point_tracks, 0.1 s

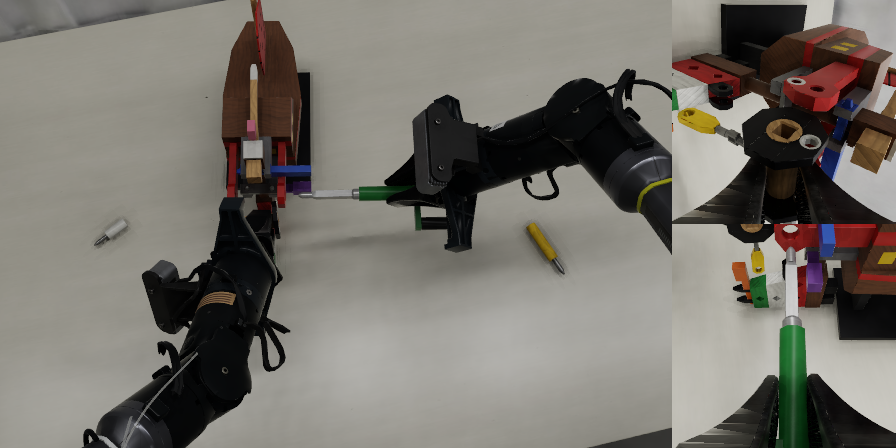R 69 -37 807, -70 24 68, -2 -95 31, 14. L -81 4 794, 14 -60 79, -8 -80 -59, 17. Camera 904, 0 -33 -94
0: (492.9, 157.2, 0.726)
1: (400.7, 205.1, 0.802)
2: (399.1, 175.4, 0.813)
10: (231.1, 305.0, 0.699)
11: (257.4, 214.2, 0.783)
12: (262.2, 241.7, 0.804)

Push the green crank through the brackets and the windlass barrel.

0: (492.8, 157.2, 0.726)
1: (400.4, 198.8, 0.804)
2: (399.5, 181.6, 0.810)
10: (232.0, 304.1, 0.699)
11: (260.2, 218.5, 0.787)
12: (262.9, 234.6, 0.800)
